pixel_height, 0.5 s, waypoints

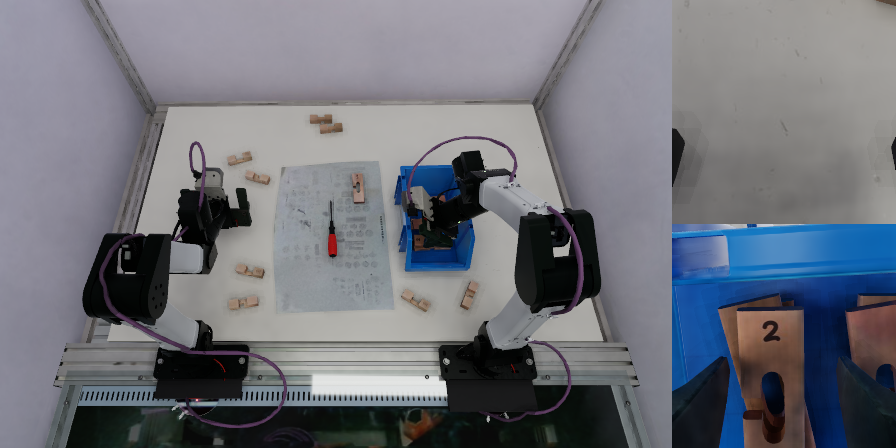R 200 898 458, -62 79 2, 4 0 100, 46. L -281 901 554, 7 38 92, 100 -4 -6, 87. Camera 948, -1 88 48, 100 2 0

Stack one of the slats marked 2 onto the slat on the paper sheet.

R425237047499500500496 L230203047
